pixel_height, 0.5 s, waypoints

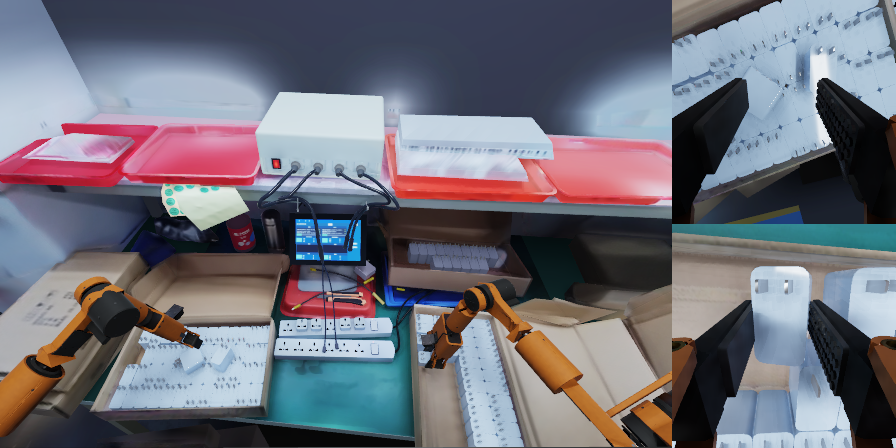R 264 911 415, -10 99 6, 6 -6 100, 34. L -370 753 389, 10 97 24, 94 -1 -35, 46. Base. Camera 961, 0 68 73, 100 0 0

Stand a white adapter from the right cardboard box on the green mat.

R435356120499501500487 L189340208500500500502 B500500500
